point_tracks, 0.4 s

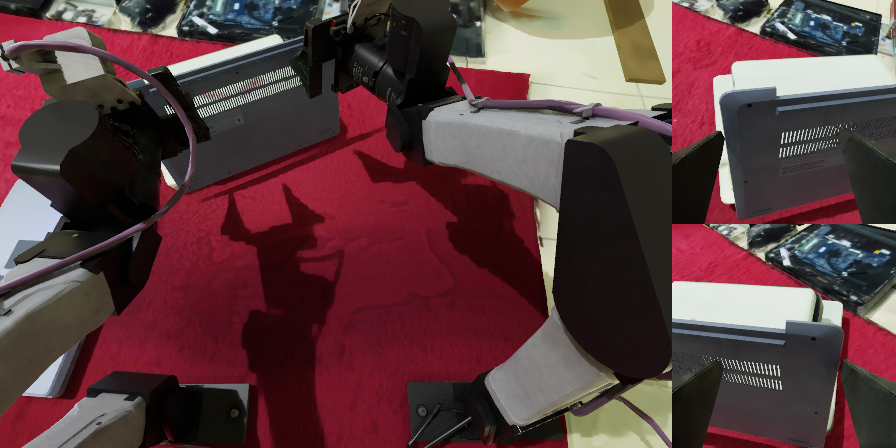R -26 -262 506, -64 -66 39, 77 -51 38, 87. L -245 -159 449, -22 -86 46, 96 -26 -2, 87. Camera 555, 1 -42 -91
0: (373.0, 92.3, 0.460)
1: (290.5, 63.8, 0.486)
2: (345.8, 41.7, 0.527)
10: (151.9, 176.9, 0.394)
11: (192.5, 95.6, 0.448)
12: (117.0, 116.9, 0.450)

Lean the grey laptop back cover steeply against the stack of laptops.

0: (363.1, 108.9, 0.459)
1: (275.5, 80.0, 0.470)
2: (328.2, 52.0, 0.516)
10: (169.1, 187.4, 0.405)
11: (216.6, 104.4, 0.448)
12: (141.7, 116.4, 0.456)
